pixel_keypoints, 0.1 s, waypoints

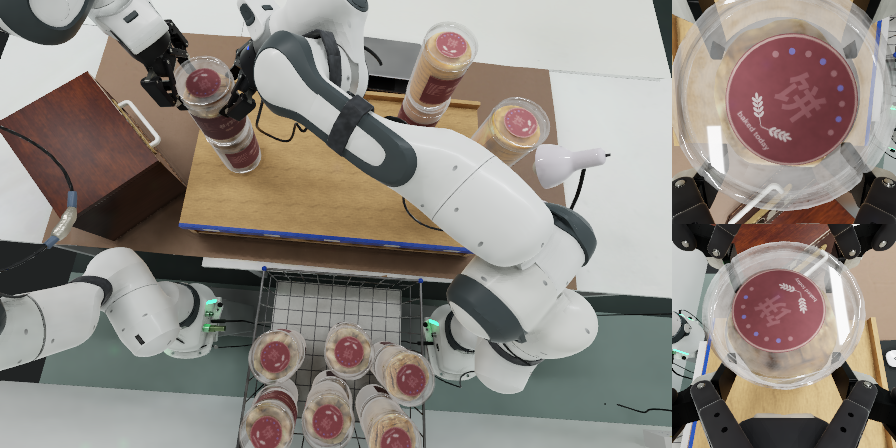R -225 -264 669, -72 16 68, 6 -96 28, 87. L -299 -270 660, 13 29 95, -6 96 -29, 85. Camera 970, 4 -27 -96

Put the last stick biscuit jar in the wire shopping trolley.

R421323448381390454390324451 L306286443347382455357318450
